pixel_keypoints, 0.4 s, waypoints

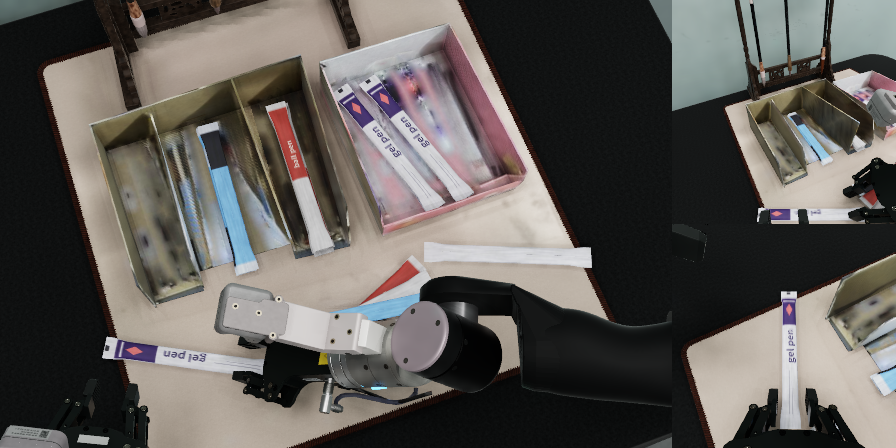R -88 134 965, -70 13 70, 15 -93 32, 27. L -196 150 850, 9 -68 73, 99 10 -4, 28. Camera 1000, 0 -33 -95

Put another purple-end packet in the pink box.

R478702531394746528403672529 L238898500306760500248750500
